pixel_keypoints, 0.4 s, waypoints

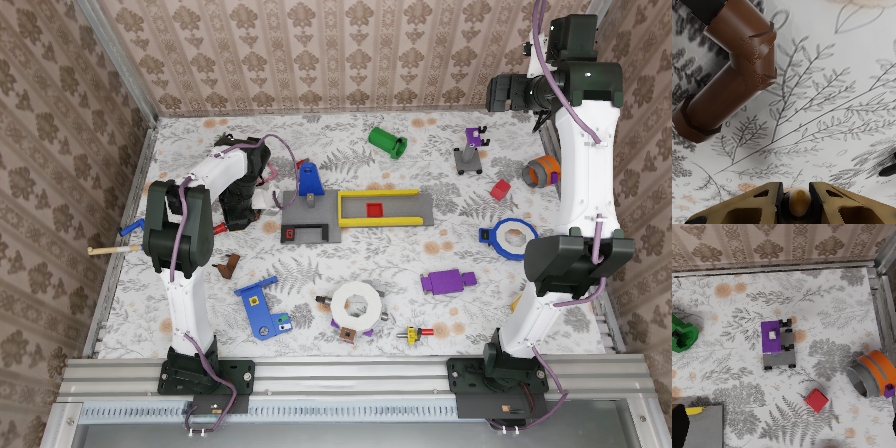R 359 -241 817, 7 -21 98, 100 4 -7, 93. L -253 -3 1045, -32 56 77, 37 82 -44, 13. Camera 948, -3 -49 -87

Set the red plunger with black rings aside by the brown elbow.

R711304500655311499715313500 L403459518393509514392499509
